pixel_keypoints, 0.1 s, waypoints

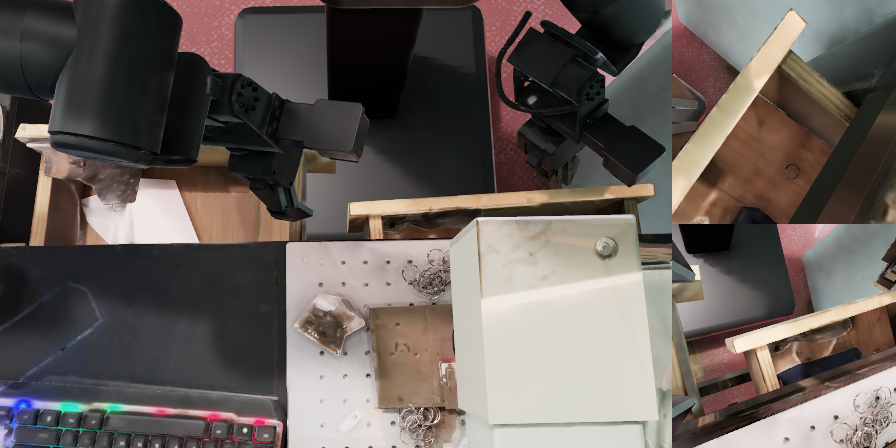R -28 -56 721, 41 26 87, -23 96 -18, 81. L 296 -62 833, 29 49 82, -78 62 -10, 11. Camera 694, 0 -19 -98

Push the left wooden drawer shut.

R417368499483365500461494498 L726404485719495484733477484
